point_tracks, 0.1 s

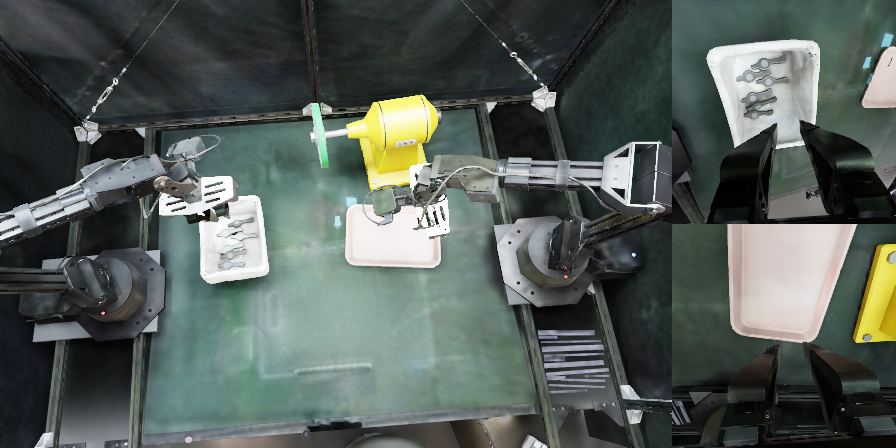R 189 -15 989, 3 33 94, -18 -93 33, 24. L -235 -15 939, 25 29 92, 96 -23 -19, 22. Camera 1044, -1 -32 -95
0: (432.7, 195.1, 0.876)
1: (425.9, 226.3, 0.982)
2: (420.9, 207.6, 0.997)
10: (189.7, 196.3, 0.829)
11: (231.1, 214.1, 0.935)
12: (212.5, 218.8, 0.943)

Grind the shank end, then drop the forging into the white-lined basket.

0: (432.7, 195.1, 0.876)
1: (426.0, 226.5, 0.982)
2: (421.0, 207.5, 0.997)
10: (186.9, 191.7, 0.811)
11: (230.5, 209.2, 0.917)
12: (211.3, 214.4, 0.926)
